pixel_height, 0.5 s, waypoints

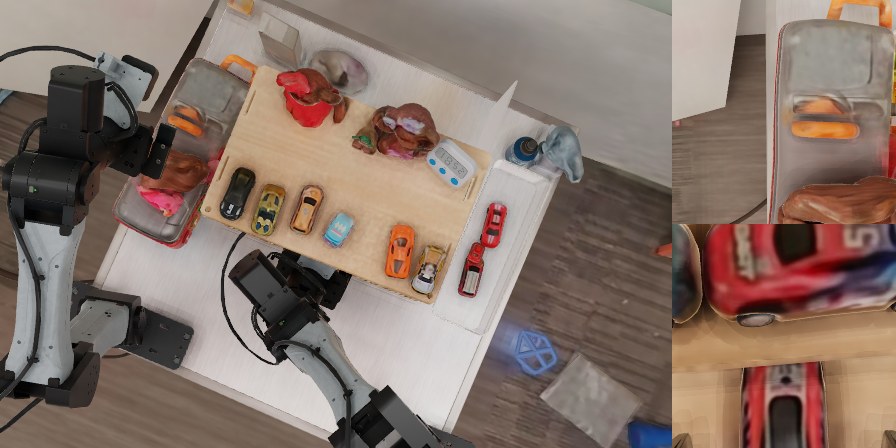R -17 1527 55, 29 76 59, 90 -1 -43, 60. L -256 1254 206, 19 89 42, 92 -1 -39, 97. Camera 1567, 0 100 6, 100 0 0

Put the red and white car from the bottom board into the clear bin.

R327245027497499501501 L133117313501500500501
